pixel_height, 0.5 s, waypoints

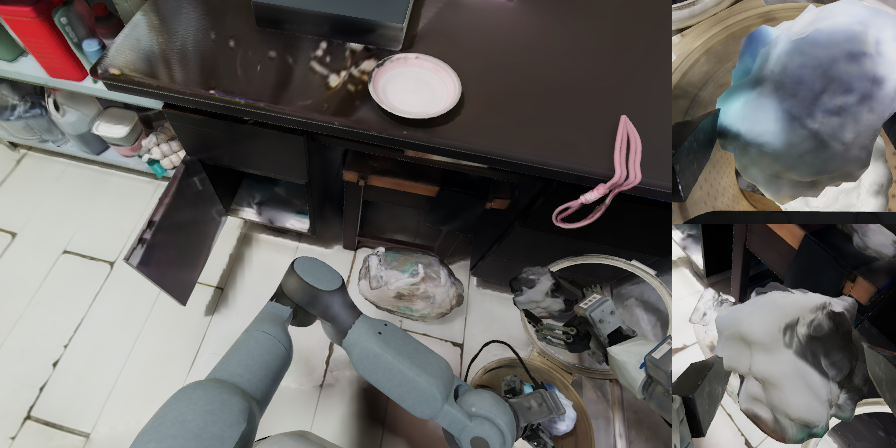R 357 630 206, -31 58 76, 79 -28 54, 80. L 426 872 29, 66 74 10, 27 -12 -96, 93. Camera 1195, 0 88 48, 100 0 0

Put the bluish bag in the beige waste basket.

R538292564500500500460 L526404251499499512468
